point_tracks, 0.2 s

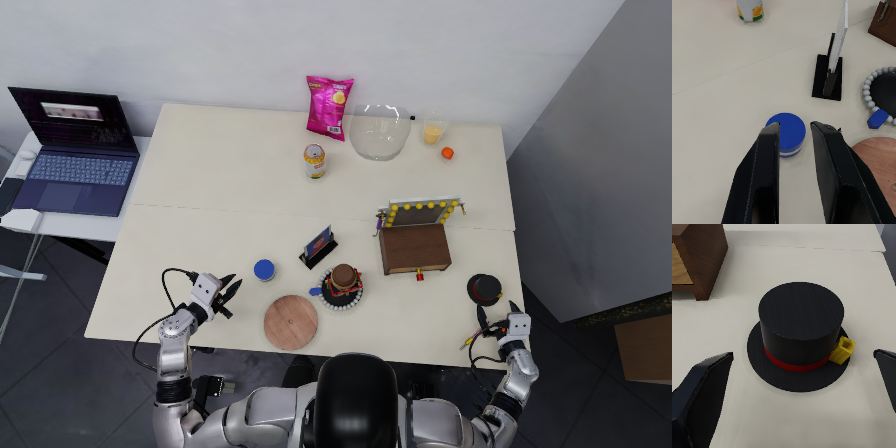R 423 217 947, -8 -72 69, 100 -7 5, 82. L -238 132 841, 52 -50 69, 81 53 -23, 17. Camera 1001, 1 -40 -92
0: (514.8, 349.2, 0.864)
1: (476.7, 307.2, 0.944)
2: (514.1, 304.2, 0.949)
10: (194.7, 314.4, 0.759)
11: (241.2, 284.4, 0.837)
12: (229.3, 275.4, 0.846)

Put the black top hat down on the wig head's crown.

0: (511.1, 338.7, 0.880)
1: (473.8, 298.3, 0.961)
2: (510.9, 295.4, 0.965)
10: (194.7, 314.3, 0.759)
11: (241.4, 284.6, 0.837)
12: (229.1, 275.2, 0.846)
